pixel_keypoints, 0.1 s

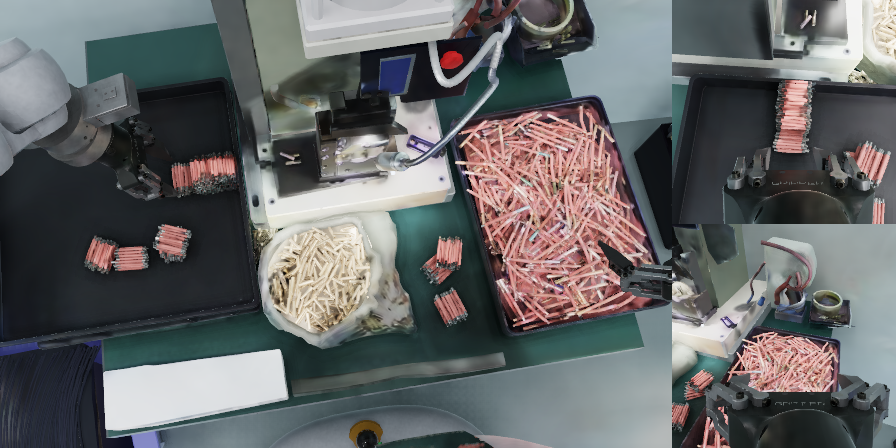R 359 -2 884, -37 -53 76, 90 -42 13, 102. L -226 -67 1008, 32 21 92, 23 93 -29, 52. Camera 1012, 0 -30 -95

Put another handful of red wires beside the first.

L282398480342471483324396485
